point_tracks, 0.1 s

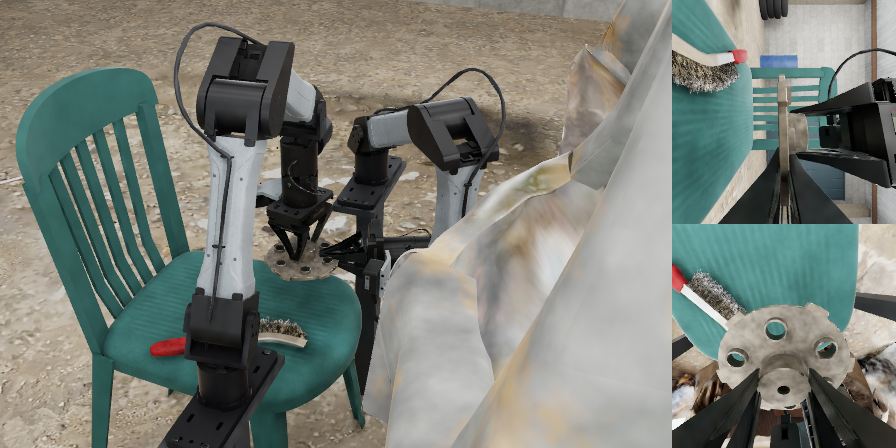R -56 36 1396, 0 85 53, 52 -45 73, 42. L -14 53 1411, -100 4 -7, 0 -85 -53, 5. Camera 1296, 0 -85 -52
0: (299.8, 181.7, 1.333)
1: (291.1, 255.3, 1.374)
2: (312.1, 237.4, 1.419)
10: (400.0, 253.4, 1.420)
11: (327.7, 249.8, 1.405)
12: (327.8, 262.6, 1.418)

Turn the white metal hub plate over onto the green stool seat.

0: (299.9, 183.6, 1.334)
1: (298.1, 251.2, 1.389)
2: (304.8, 245.5, 1.404)
10: (400.0, 253.5, 1.420)
11: (327.7, 251.4, 1.406)
12: (327.8, 261.4, 1.417)
